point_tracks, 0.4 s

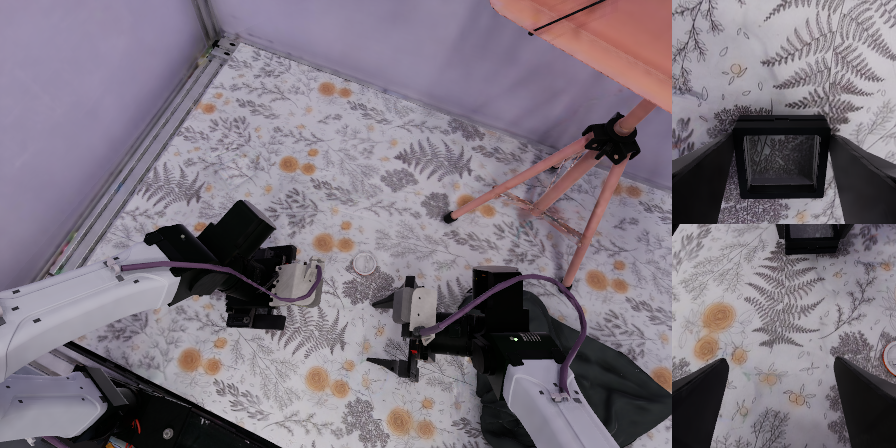R 62 165 660, -94 0 35, 14 -91 38, 81. L -116 125 735, 46 39 80, -11 92 -39, 70. Camera 760, 0 -38 -92
0: (457.3, 339.2, 0.618)
1: (372.6, 365.9, 0.641)
2: (379.7, 299.4, 0.679)
10: (220.9, 276.7, 0.640)
11: (263.6, 323.9, 0.718)
12: (272.4, 272.0, 0.753)

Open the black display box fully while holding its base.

0: (434.8, 330.0, 0.633)
1: (352.7, 356.8, 0.655)
2: (360.9, 291.5, 0.694)
10: (203.5, 274.2, 0.638)
11: (261.0, 321.9, 0.698)
12: (272.0, 270.5, 0.731)
